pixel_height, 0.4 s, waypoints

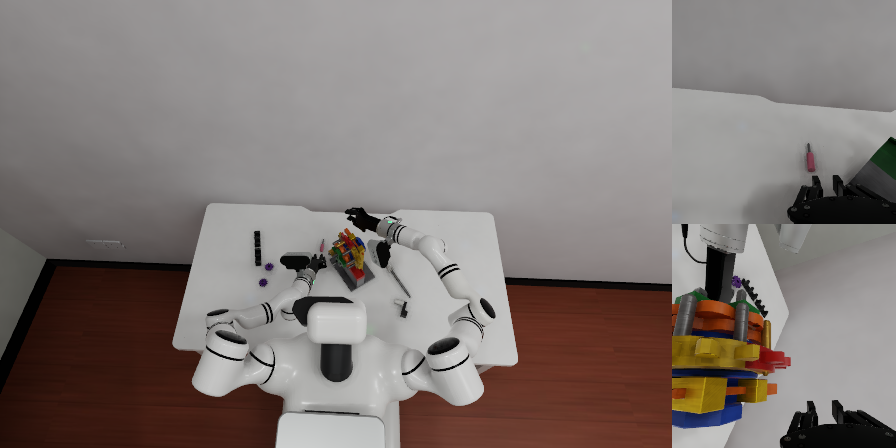R 27 1120 682, -71 41 58, -25 -91 33, 23. L -87 1316 622, 20 61 76, 98 -19 -10, 19. Camera 1373, -1 87 50, 100 2 0

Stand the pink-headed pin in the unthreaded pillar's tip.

R350215253500500500501 L319254043499505522499
